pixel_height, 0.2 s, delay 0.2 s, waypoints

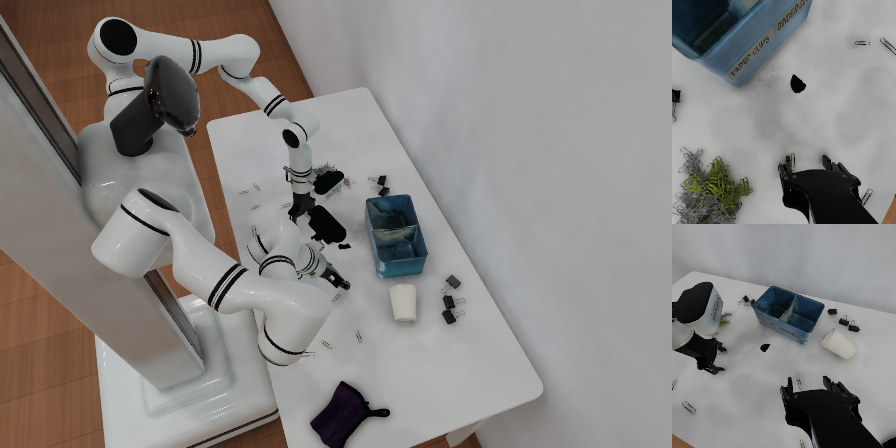R 0 962 534, 34 89 31, 67 0 -74, 62. L -98 1073 781, -4 100 -5, -63 -6 -77, 62. Camera 1088, 0 82 58, 100 0 0

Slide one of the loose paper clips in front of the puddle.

R337275127500500500500 L301219015500500500500
